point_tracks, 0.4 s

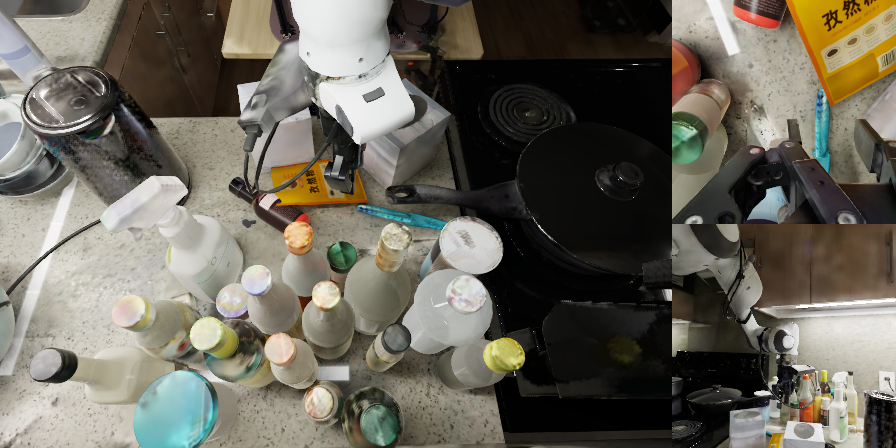R 24 -74 544, 7 46 89, 29 -86 42, 45. Camera 592, 0 -45 -90
0: (348.9, 116.9, 0.437)
1: (345.8, 192.4, 0.530)
2: (357.6, 157.7, 0.557)

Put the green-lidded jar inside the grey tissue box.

0: (345.9, 133.5, 0.429)
1: (334.6, 208.1, 0.520)
2: (362.5, 179.2, 0.543)
